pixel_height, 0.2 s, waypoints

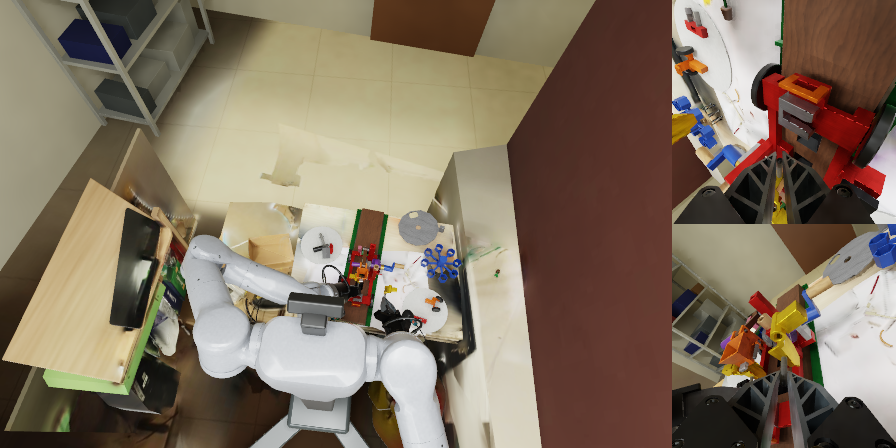R 183 1230 389, -17 39 90, 76 64 -13, 5. L 95 1266 442, 63 68 38, -76 63 12, 4. Camera 1355, 2 88 48, 100 -2 0

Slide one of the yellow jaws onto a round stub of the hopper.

R385300124500499499495 L357286089500500500496
